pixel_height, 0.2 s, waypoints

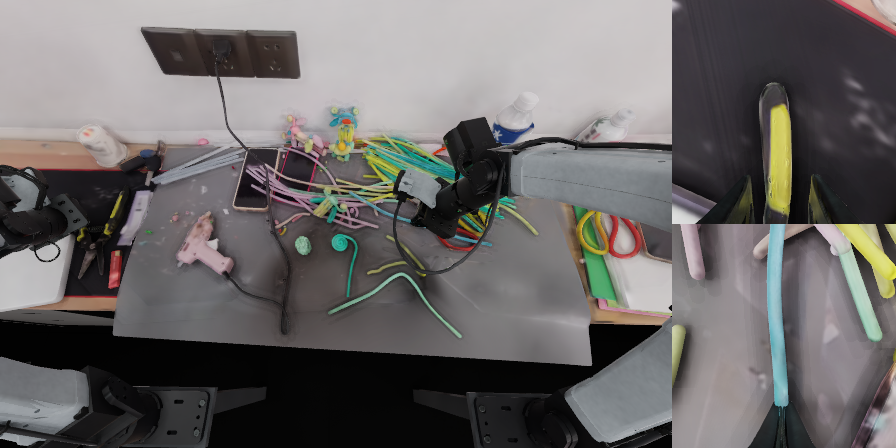R 161 543 285, -38 92 12, 37 3 93, 2. L -554 537 298, -35 74 57, 83 -4 56, 29. Camera 557, -1 89 46, 100 1 0

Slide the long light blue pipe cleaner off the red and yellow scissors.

R415220028503509500498 L040197097495520500501
